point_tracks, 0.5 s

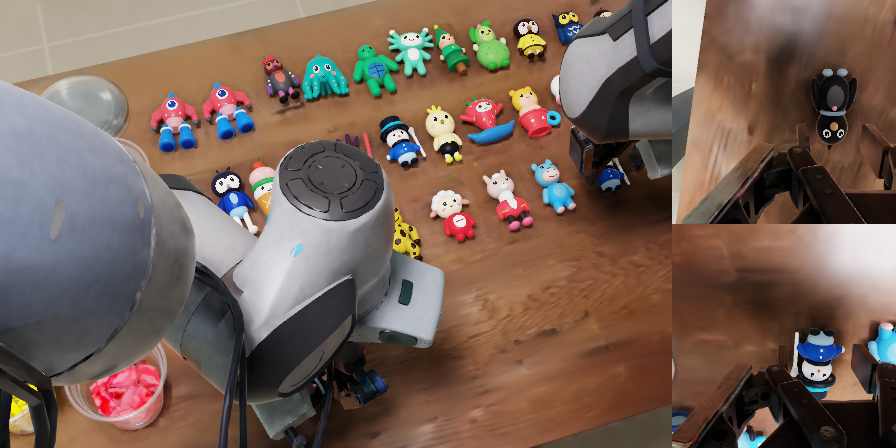R 308 -62 988, 0 49 87, -94 30 -17, 54. L -4 143 869, -1 50 86, -54 -73 42, 44. Camera 864, 0 -49 -87
0: (646.9, 102.1, 0.883)
1: (643.2, 158.5, 0.994)
2: (583.9, 177.6, 0.982)
10: (332.2, 319.9, 0.766)
11: (314.4, 344.5, 0.883)
12: (349.5, 396.8, 0.856)

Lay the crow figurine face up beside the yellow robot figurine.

0: (664.6, 35.2, 0.852)
1: (658.6, 101.5, 0.963)
2: (597.7, 120.1, 0.951)
10: (329.5, 328.5, 0.777)
11: (312.5, 350.2, 0.895)
12: (347.4, 402.4, 0.868)
